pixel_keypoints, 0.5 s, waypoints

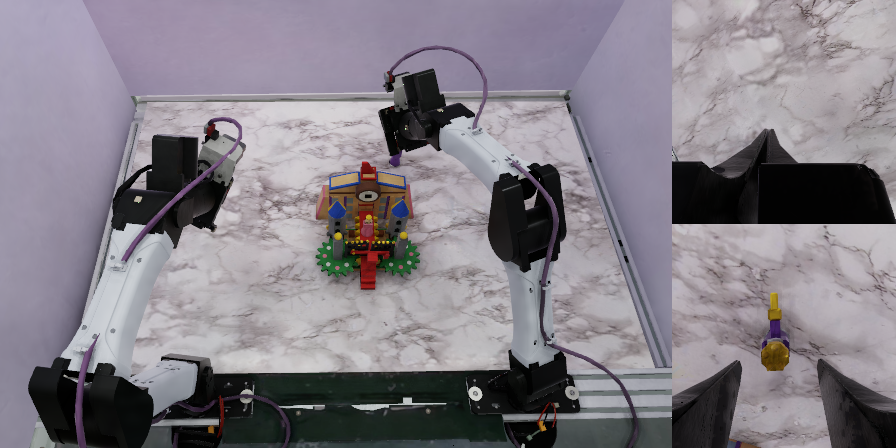R 148 -188 1094, -22 -17 96, 93 -32 16, 56. L -228 -30 872, 12 -18 97, 89 46 -3, 0. Camera 944, 0 -50 -87

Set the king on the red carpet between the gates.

R580395545543399538575384540 L347492500381479500371472500
